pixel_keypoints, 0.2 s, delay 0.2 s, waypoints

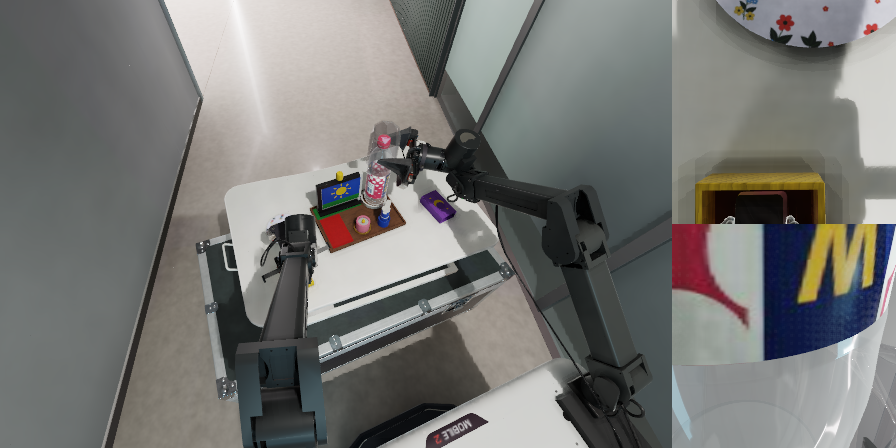R 118 -187 739, -98 -17 1, -15 82 -55, 75. L -108 101 761, -23 16 96, 87 -40 28, 17. Camera 709, 0 -56 -83

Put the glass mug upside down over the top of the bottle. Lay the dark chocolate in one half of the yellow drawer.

R592408516547384503546406532 L463556499462556496455560503
